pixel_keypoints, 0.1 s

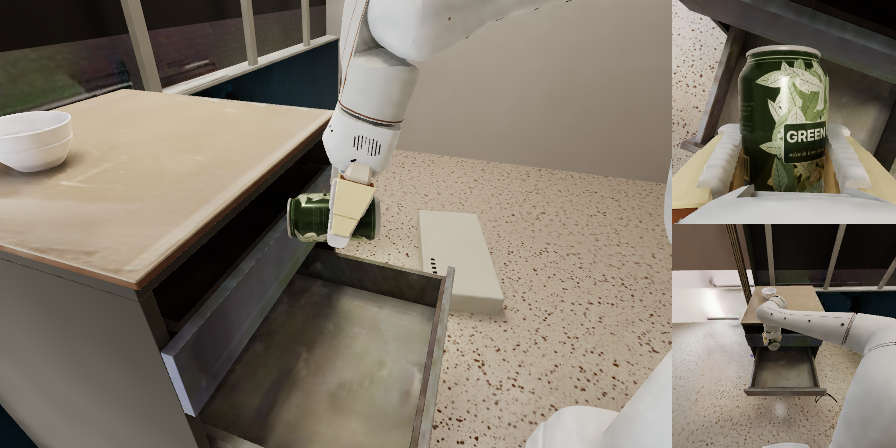R -1 -3 511, -27 80 53, 1 -55 83, 67. Camera 242, 0 -84 -55

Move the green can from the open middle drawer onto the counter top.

R524288447494435488496413424
